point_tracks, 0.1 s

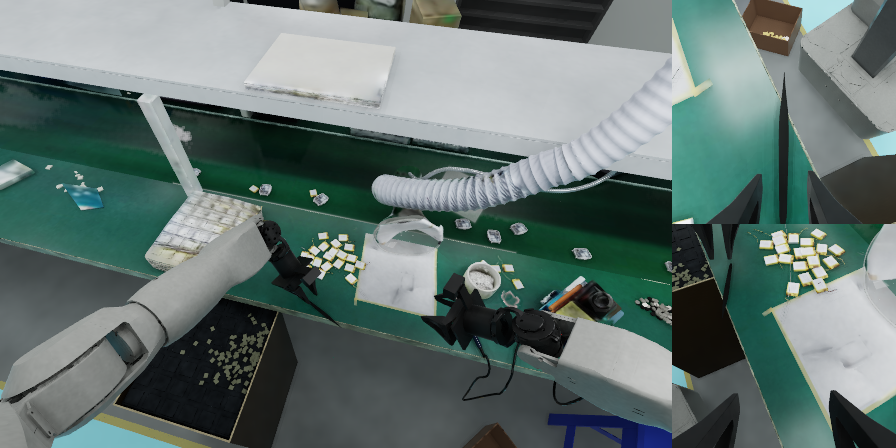R 211 185 721, -60 -1 80, 63 -62 47, 56. L -67 187 860, 49 79 37, -64 61 -46, 28. Base. Camera 860, 1 -59 -80
0: (486.4, 323.1, 0.625)
1: (424.4, 322.4, 0.703)
2: (441.6, 296.7, 0.738)
10: (284.9, 261.5, 0.815)
11: (303.9, 302.8, 0.848)
12: (316.4, 289.6, 0.871)
base: (0.000, 0.000, 0.000)

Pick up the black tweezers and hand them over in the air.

0: (486.4, 323.0, 0.625)
1: (424.4, 322.3, 0.703)
2: (441.6, 296.8, 0.738)
10: (283.8, 262.8, 0.823)
11: (302.7, 303.4, 0.858)
12: (315.1, 290.1, 0.880)
